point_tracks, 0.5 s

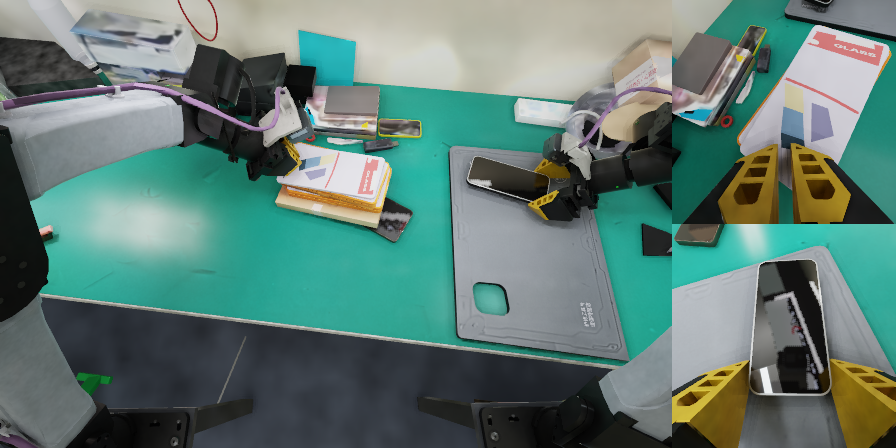R 384 -67 628, -61 13 78, 38 -82 43, 71. L -76 -118 600, 65 13 75, 27 88 -39, 7. Camera 568, 0 -43 -90
0: (618.3, 173.1, 0.534)
1: (535.0, 208.0, 0.608)
2: (540.3, 171.0, 0.647)
10: (236.6, 137.7, 0.510)
11: (296.2, 165.2, 0.595)
12: (292.9, 153.1, 0.605)

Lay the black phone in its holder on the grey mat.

0: (618.4, 175.5, 0.538)
1: (537.0, 200.7, 0.623)
2: (540.6, 180.1, 0.644)
10: (236.4, 146.3, 0.519)
11: (293.0, 175.2, 0.605)
12: (289.7, 163.9, 0.617)
